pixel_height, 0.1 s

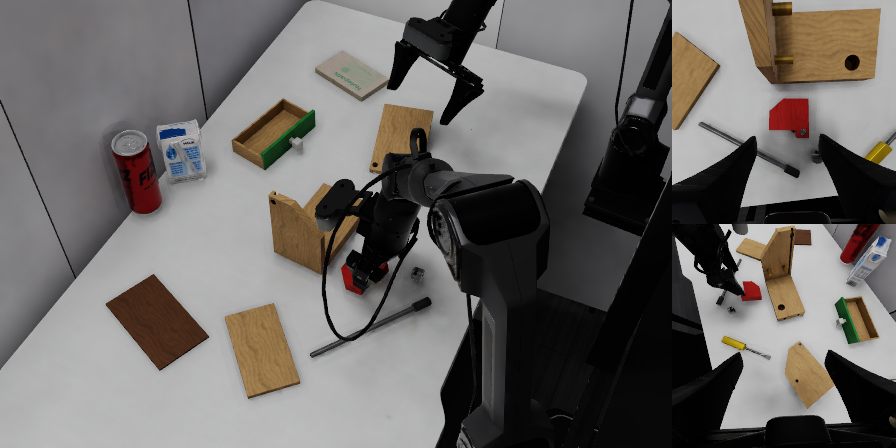R 127 858 967, -45 79 -42, -69 0 73, 100. L 52 958 725, -17 98 11, 52 0 86, 76. Camera 1023, 0 77 64, 100 0 0

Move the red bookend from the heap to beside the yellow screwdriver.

R414102162498499501500 L370259067501504503501
